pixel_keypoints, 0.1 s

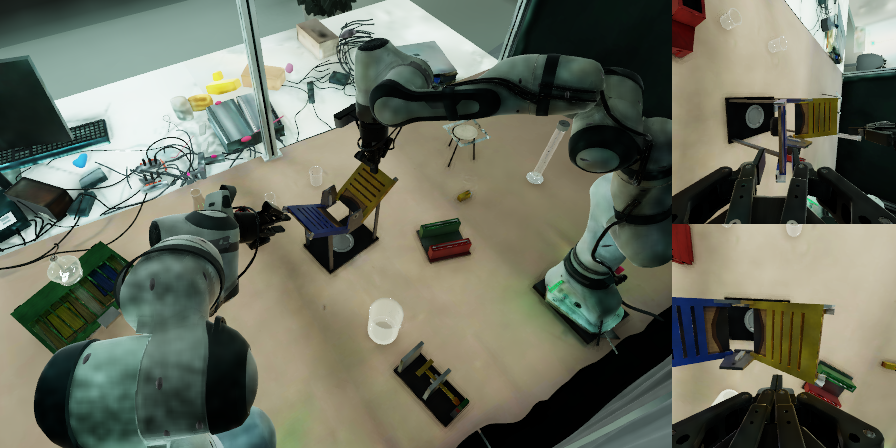R 107 -152 1168, 6 67 74, 74 -53 42, 0. L -138 -2 1093, 63 -8 77, 44 -78 -44, 35. Camera 1154, 0 -60 -80

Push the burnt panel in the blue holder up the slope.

R525390524520441523526437523 L411505501450488503444509500
